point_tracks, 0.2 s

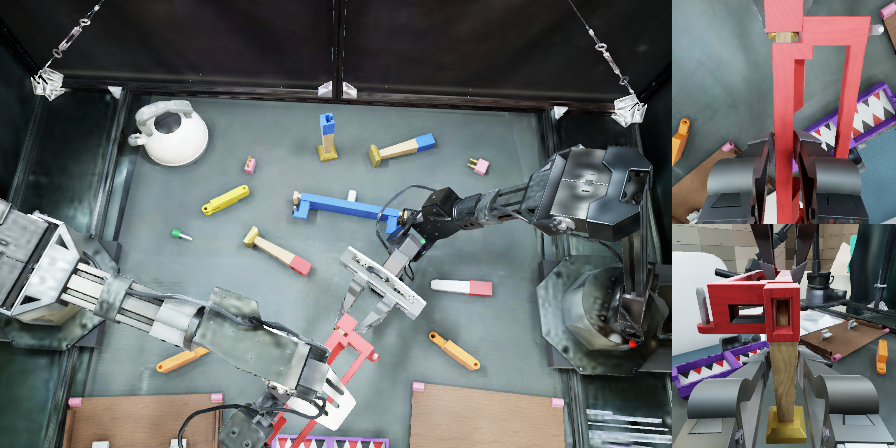R 14 162 793, -61 75 -27, -79 -57 21, 19. L -41 211 724, -1 35 94, 78 59 -21, 14. Camera 924, 1 -35 -94
0: (390.7, 269.3, 0.825)
1: (355.2, 337.7, 0.789)
2: (335.0, 322.1, 0.797)
10: (302.4, 368.4, 0.611)
11: (315.8, 383.8, 0.720)
12: (297.1, 368.0, 0.727)

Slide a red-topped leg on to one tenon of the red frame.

0: (388.6, 272.0, 0.822)
1: (347.8, 336.9, 0.788)
2: (337.3, 328.7, 0.792)
10: (303.5, 367.9, 0.611)
11: (313.2, 379.7, 0.721)
12: (302.2, 370.4, 0.726)
